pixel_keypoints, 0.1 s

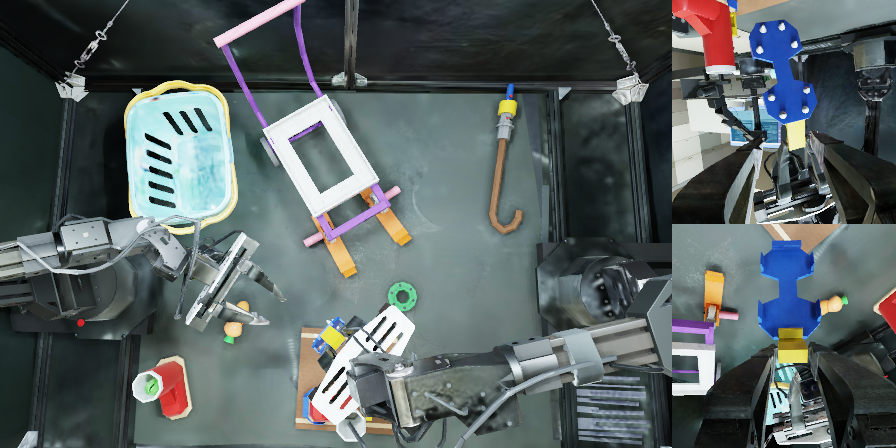R 2 168 605, -26 6 96, -67 71 -23, 22. L -101 128 647, 79 53 32, 53 -84 10, 32. Camera 866, -1 -15 -99

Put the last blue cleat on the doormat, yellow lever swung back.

R534706519506677508496691512 L366566502446600504425647502
